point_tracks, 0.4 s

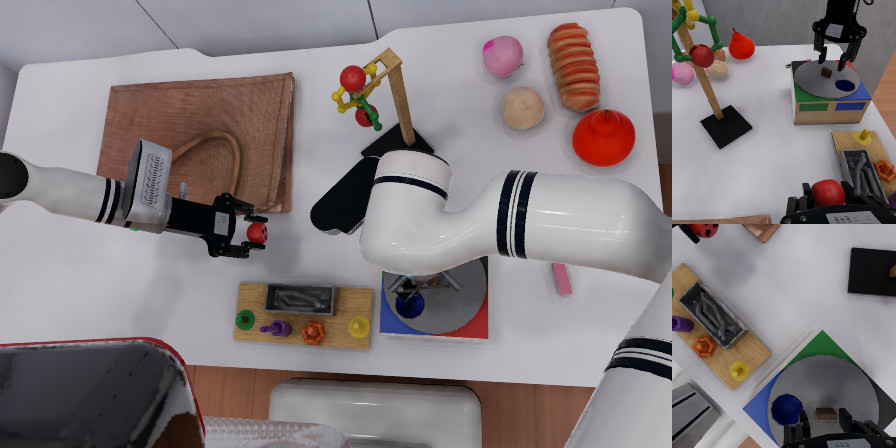R 117 70 702, 19 27 95, 72 -70 5, 36. L -119 13 779, 82 19 55, -6 97 -25, 33. Camera 831, -22 -25 -94
0: (420.9, 258.5, 0.588)
1: (409.2, 291.9, 0.700)
2: (439.1, 262.2, 0.703)
10: (175.1, 216.4, 0.714)
11: (253.3, 250.3, 0.772)
12: (256.8, 215.2, 0.786)

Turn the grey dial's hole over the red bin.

0: (427.6, 257.7, 0.583)
1: (416.4, 290.3, 0.696)
2: (448.3, 260.5, 0.697)
10: (175.2, 216.5, 0.714)
11: (254.5, 239.3, 0.777)
12: (255.8, 226.2, 0.782)
